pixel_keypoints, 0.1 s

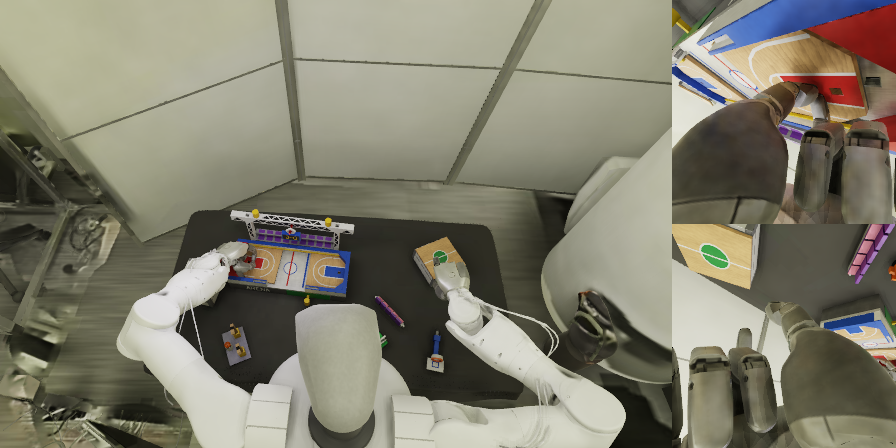R 312 152 1219, 7 6 100, -16 99 -5, 27, tips -49 -72 197, -46 -106 197, -28 -73 99, -8 -77 94, 10 -84 84. L -283 130 1398, 40 40 83, -18 -85 50, 0, tips -41 90 185, -42 95 185, -28 77 99, -7 79 94, 11 85 83. Camera 1320, 2 -54 -84

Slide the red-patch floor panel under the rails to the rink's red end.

R610579500603561500600588500t500499500i500500500r500500500 L397539501417553501418560501t500500500i500500500m500500500r500500500
